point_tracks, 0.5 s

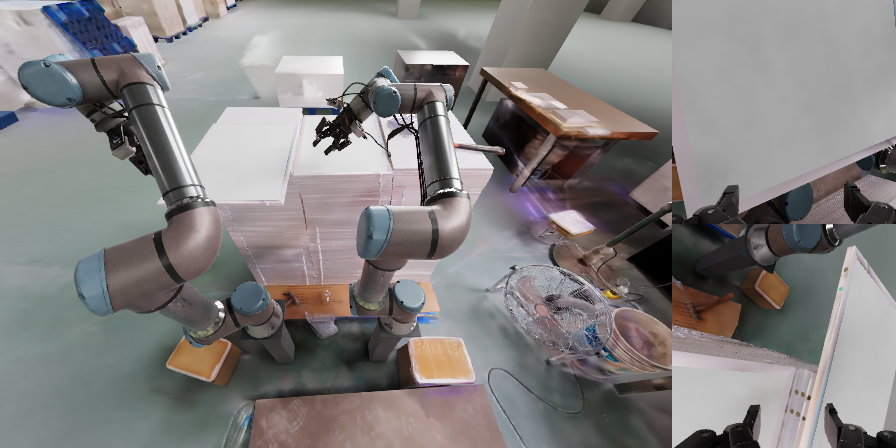R -56 -277 846, -71 51 48, -67 -27 -69, 56. L -474 -134 694, 42 67 62, 89 -18 -41, 88. Camera 567, 1 -66 -75
0: (344.7, 124.3, 0.788)
1: (327.9, 153.0, 0.873)
2: (313.0, 142.6, 0.820)
10: (139.5, 143.8, 0.620)
11: (188.7, 174.2, 0.672)
12: (166.7, 183.7, 0.716)

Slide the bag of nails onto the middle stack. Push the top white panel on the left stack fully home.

0: (353.2, 120.0, 0.795)
1: (333.4, 145.9, 0.873)
2: (326.4, 141.4, 0.849)
10: (150.7, 146.4, 0.596)
11: (199.5, 180.0, 0.662)
12: (171.5, 186.6, 0.693)
